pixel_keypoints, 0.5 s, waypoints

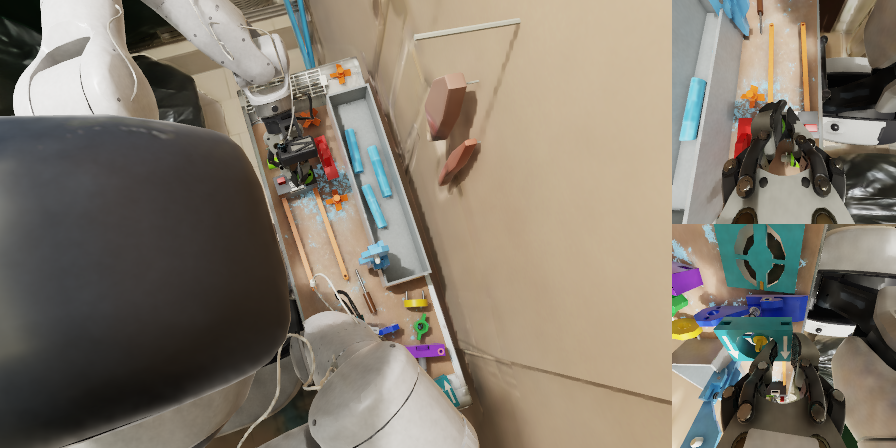R -12 228 950, -1 20 98, -94 32 -7, 19. L -78 -89 1021, 27 85 45, -94 32 -6, 0. Camera 1056, 0 -19 -98

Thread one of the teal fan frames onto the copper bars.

R484630540490631534481635536 L443354503457439504466434504
